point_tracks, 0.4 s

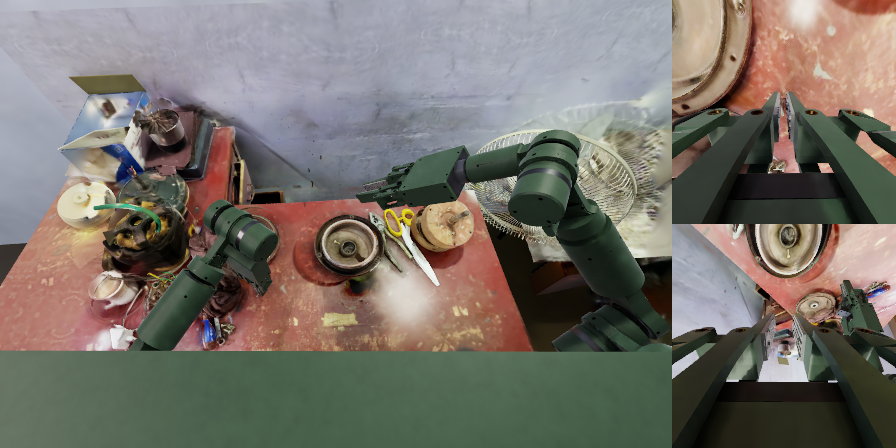R 67 -67 677, -61 7 79, -51 73 -46, 22. L -195 168 832, 0 53 85, 85 44 -28, 7. Base. Head 0 58. Camera 811, 0 -53 -85
0: (413.1, 182.5, 0.582)
1: (372.1, 185.6, 0.686)
2: (362.8, 199.3, 0.667)
10: (250.2, 269.8, 0.730)
11: (264.9, 291.3, 0.828)
12: (256.8, 286.1, 0.836)
base: (0.000, 0.000, 0.000)
head: (0.000, 1.010)

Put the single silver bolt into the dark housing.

0: (413.0, 182.7, 0.582)
1: (372.0, 185.8, 0.686)
2: (362.9, 199.4, 0.667)
10: (249.1, 268.9, 0.724)
11: (262.9, 290.2, 0.823)
12: (256.8, 286.3, 0.828)
head: (0.000, 1.008)
